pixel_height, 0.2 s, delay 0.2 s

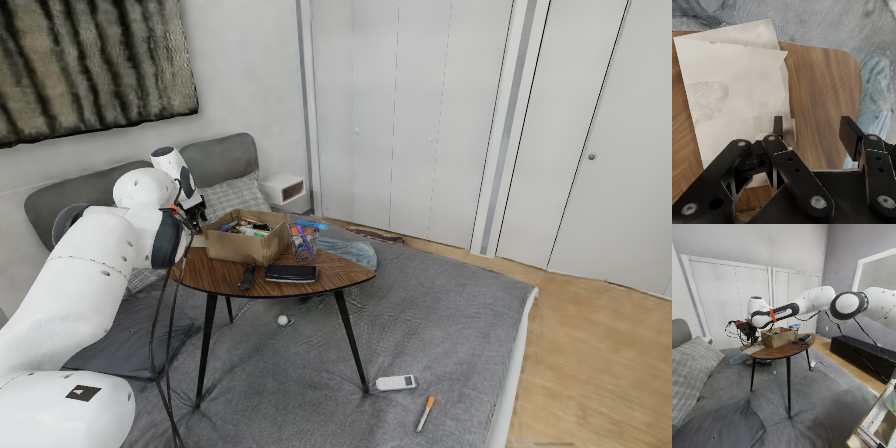R -516 516 1157, 4 91 42, 9 -42 90, 54. Camera 563, 0 41 91, 100 1 0

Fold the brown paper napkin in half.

R196212111502502500535
